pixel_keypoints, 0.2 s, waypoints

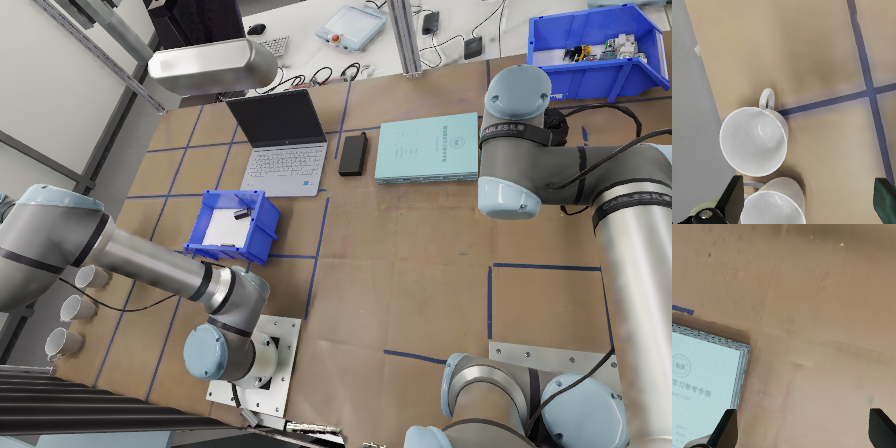R 334 -108 737, 31 21 93, 15 95 -27, 88. L -864 55 1194, 15 35 93, 91 32 -26, 87. Camera 927, -34 -41 -84

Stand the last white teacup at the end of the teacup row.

R663390499650390499663459500 L218505496261532495237514497
